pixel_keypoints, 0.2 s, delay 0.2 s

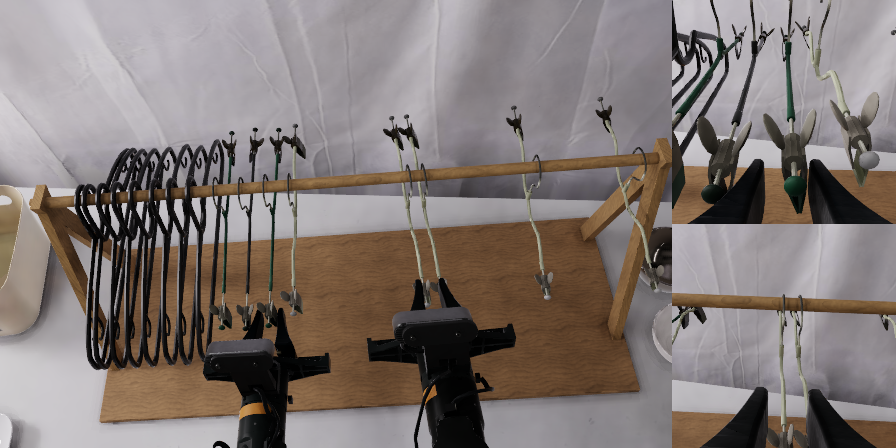R 114 82 797, -5 -73 68, 99 -10 -3, 21. L -89 132 910, 0 -76 65, 99 -8 -9, 23. Camera 1075, -8 -56 -83

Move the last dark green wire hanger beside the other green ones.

R611735500576604500613599500 L427802477447673480420676480
